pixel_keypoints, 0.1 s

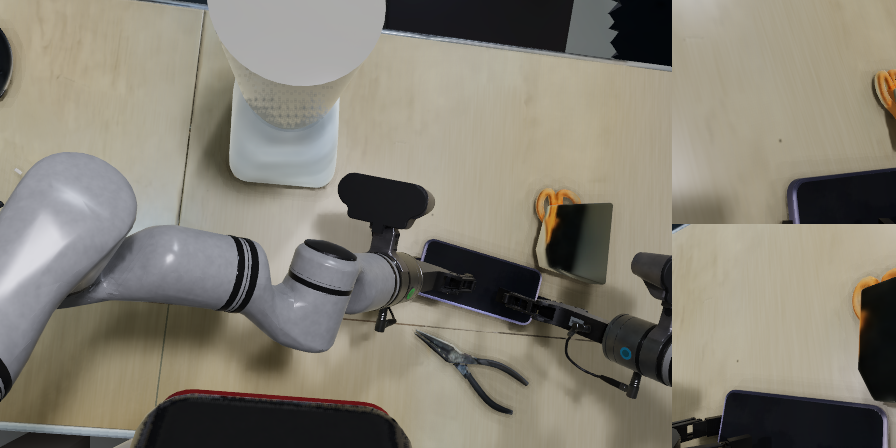R 248 101 838, -50 -19 85, 82 20 53, 66. L 134 63 832, 45 3 89, 85 28 -44, 66. Camera 848, 10 -12 -99

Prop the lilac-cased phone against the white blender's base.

R759659488657607486700619489 L573587488639598486579566489
